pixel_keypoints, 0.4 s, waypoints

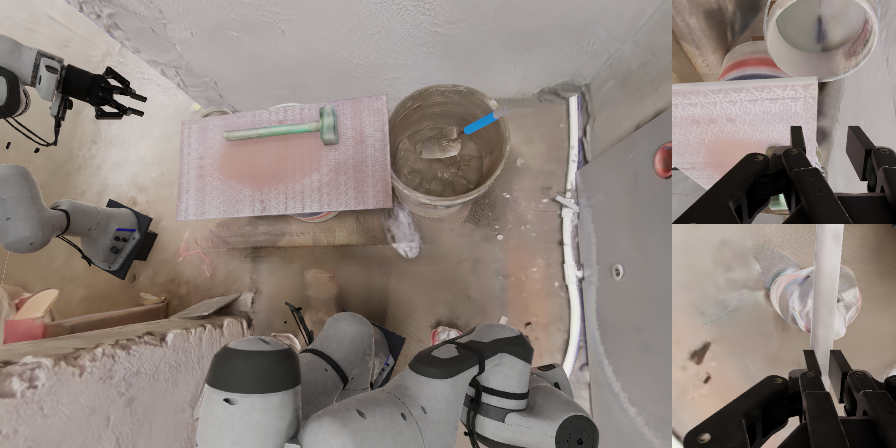R 351 330 810, 5 9 99, -87 -48 9, 16. L -528 -318 920, 75 18 64, 9 -98 16, 38. Camera 1149, -20 -16 -97

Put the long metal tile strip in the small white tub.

R674695396649665415640660411 L245297397307311408302347406
